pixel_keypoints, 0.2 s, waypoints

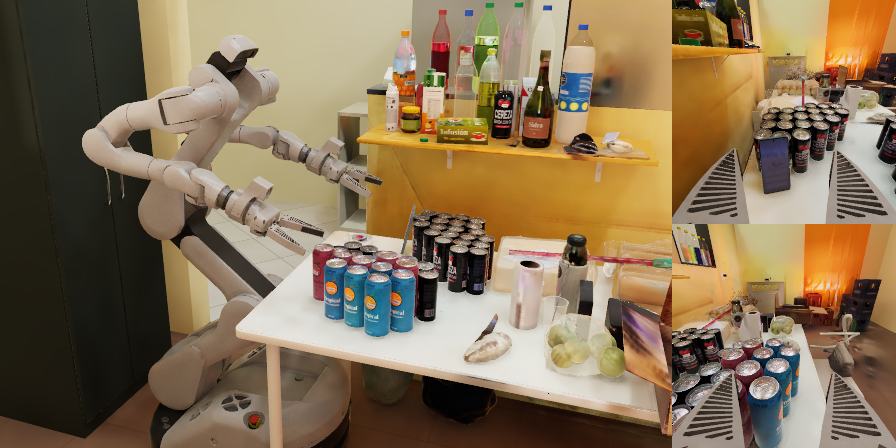R -63 45 1670, 88 44 -18, -34 33 -88, 119. L 123 -117 2130, 88 45 -17, -34 34 -87, 119. Base. Camera 837, 0 -94 -34

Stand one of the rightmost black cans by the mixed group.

R435496500 L505423500531455502543438498 B510500500
